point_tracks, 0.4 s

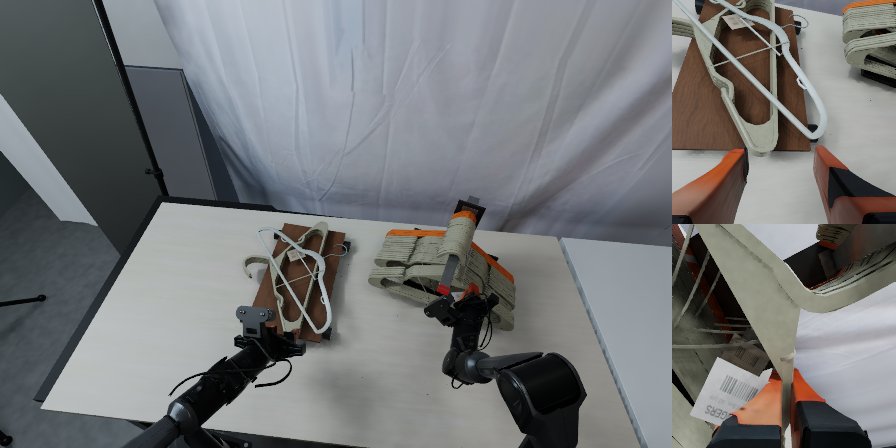R 349 168 908, 37 -61 70, 46 -53 -71, 4. L -122 254 830, 32 -7 94, 95 2 -32, 50. Camera 946, 2 -66 -75
0: (466.7, 327.7, 0.825)
1: (468.7, 291.2, 0.917)
2: (475.5, 287.5, 0.900)
10: (256.9, 354.2, 0.717)
11: (297.8, 334.4, 0.819)
12: (270.7, 330.9, 0.842)

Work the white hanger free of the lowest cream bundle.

0: (465.4, 332.8, 0.819)
1: (462.9, 297.9, 0.922)
2: (478.3, 289.5, 0.884)
10: (256.7, 354.2, 0.717)
11: (297.6, 334.4, 0.819)
12: (270.7, 330.9, 0.841)
